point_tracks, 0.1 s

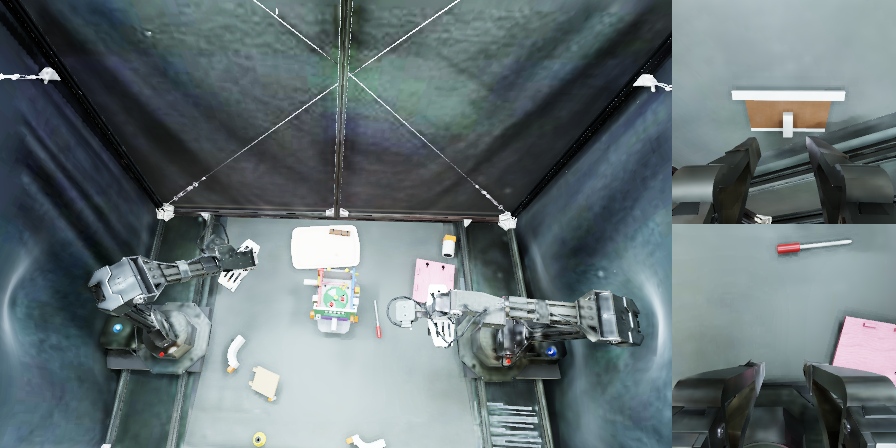R 257 267 1072, -4 43 90, 2 -90 43, 32. L -311 142 1251, -38 18 91, -50 78 -37, 36. Camera 1254, 2 -44 -90
0: (444.8, 313.1, 0.964)
1: (432.9, 333.4, 1.061)
2: (431.3, 313.9, 1.084)
10: (243.0, 265.9, 1.143)
11: (231.2, 276.7, 1.241)
12: (241.8, 262.0, 1.262)

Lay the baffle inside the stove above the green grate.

0: (442.9, 314.1, 0.971)
1: (432.5, 334.6, 1.067)
2: (430.9, 315.0, 1.090)
10: (242.1, 266.1, 1.151)
11: (229.1, 276.9, 1.247)
12: (239.7, 262.4, 1.269)
